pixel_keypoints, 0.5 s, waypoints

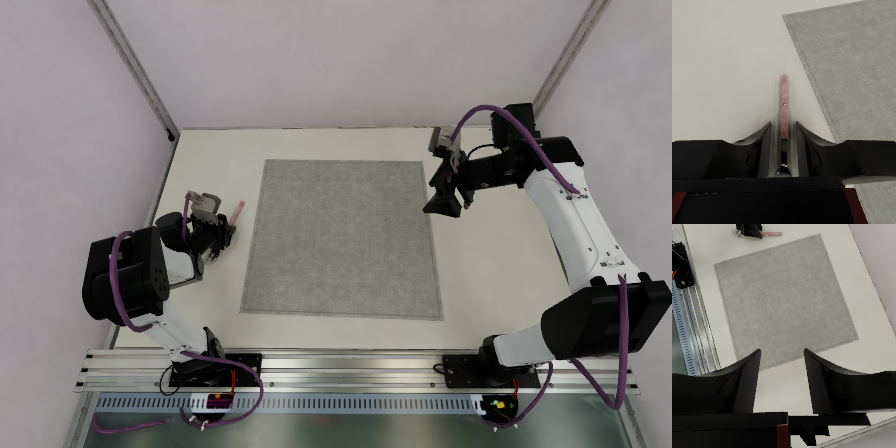R 199 -60 734, -76 10 64, 31 -82 49, 65. L -305 6 973, 29 -55 79, 95 25 -17, 34. Camera 852, -2 -51 -86

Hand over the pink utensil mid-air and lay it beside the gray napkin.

R653443500591484498598433502 L350538406389503419366494420
